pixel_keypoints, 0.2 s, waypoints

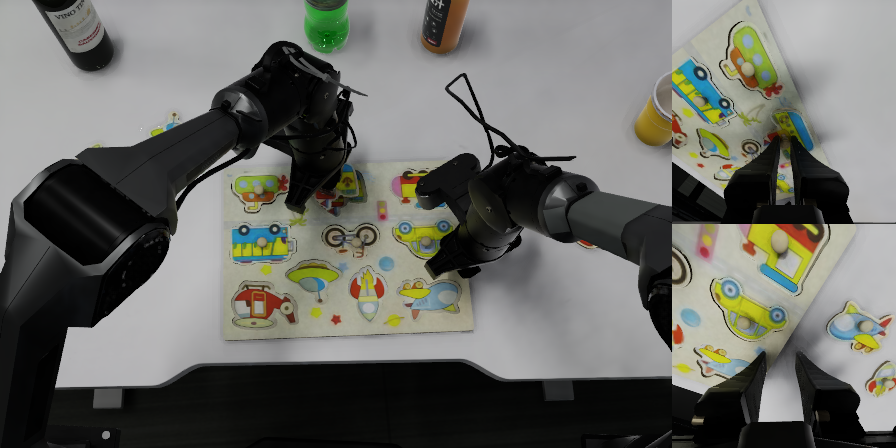R 165 38 870, 0 33 95, 85 -51 17, 34. L -10 -53 879, 13 38 92, 41 -86 30, 12. Camera 853, 0 -32 -95

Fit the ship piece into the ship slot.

R652506513617573510651540510 L484371513503430509497450514
